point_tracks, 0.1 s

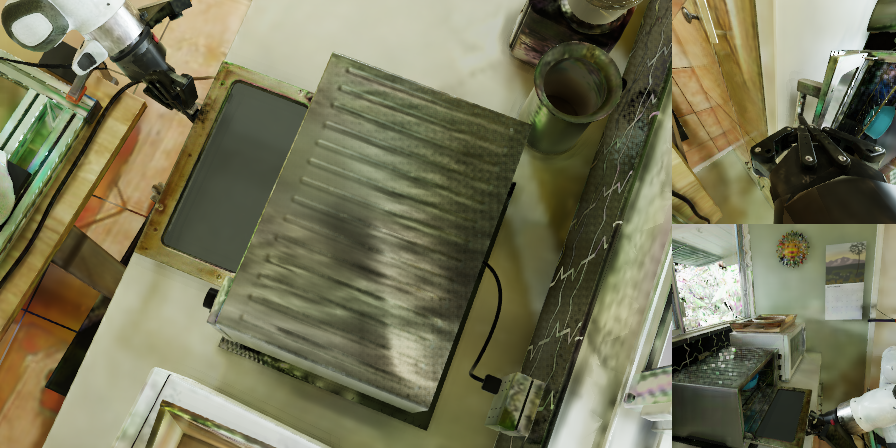R -227 -174 1409, 56 64 53, 64 7 -76, 0. Camera 1372, 0 -24 -97
0: (147.8, 63.4, 1.346)
1: (194.0, 117.9, 1.417)
2: (200.4, 117.6, 1.402)

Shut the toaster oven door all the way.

0: (146.6, 63.2, 1.347)
1: (192.7, 117.4, 1.419)
2: (199.2, 117.1, 1.403)
